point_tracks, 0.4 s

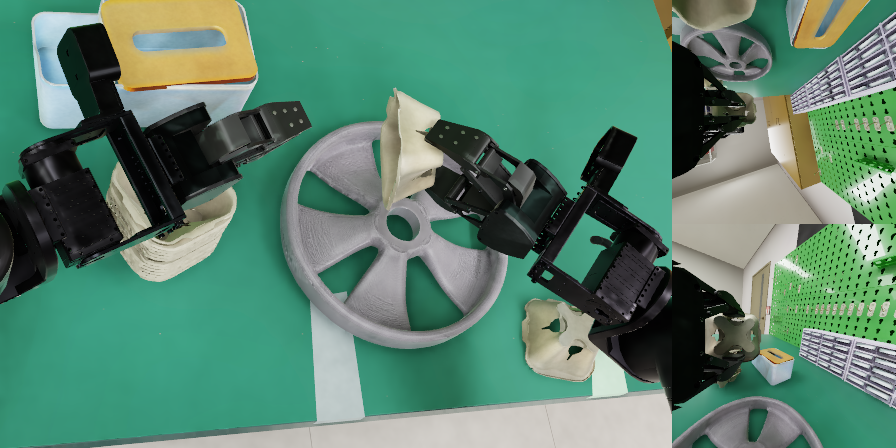R 92 -72 828, -82 -55 16, -10 41 91, 61. L -44 -92 766, 74 -37 57, 51 -26 -82, 15. Camera 887, 33 -41 -85
0: (534.5, 217.5, 0.809)
1: (438.3, 129.1, 0.791)
2: (421.8, 169.4, 0.865)
10: (176.1, 165.4, 0.698)
11: (296.9, 115.3, 0.752)
12: (279.3, 129.0, 0.780)

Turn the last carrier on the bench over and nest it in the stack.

0: (483.7, 222.1, 0.789)
1: (398.7, 122.4, 0.760)
2: (371.4, 157.2, 0.817)
10: (197.0, 180.0, 0.705)
11: (309.6, 111.4, 0.751)
12: (298.3, 130.4, 0.780)
